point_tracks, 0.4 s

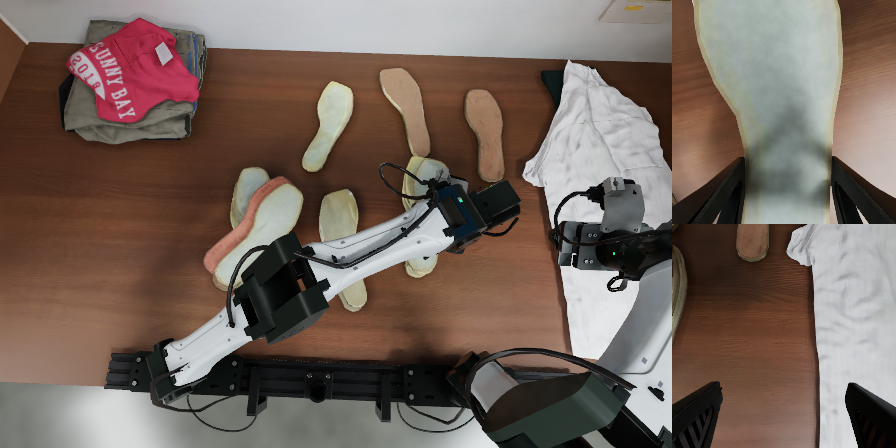R 395 22 648, 0 -15 99, 100 3 0, 81. L 180 9 763, 6 1 100, 96 26 -6, 56. Camera 810, 0 -31 -95
0: (632.4, 254.1, 0.529)
1: (547.5, 236.4, 0.648)
2: (609.3, 238.3, 0.648)
10: (442.4, 228.8, 0.643)
11: (449.0, 233.6, 0.760)
12: (410.5, 223.3, 0.765)

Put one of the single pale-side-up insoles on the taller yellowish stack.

0: (632.6, 254.2, 0.529)
1: (547.8, 236.4, 0.648)
2: (609.0, 238.2, 0.648)
10: (442.9, 232.6, 0.663)
11: (446.0, 227.9, 0.782)
12: (410.8, 223.3, 0.783)
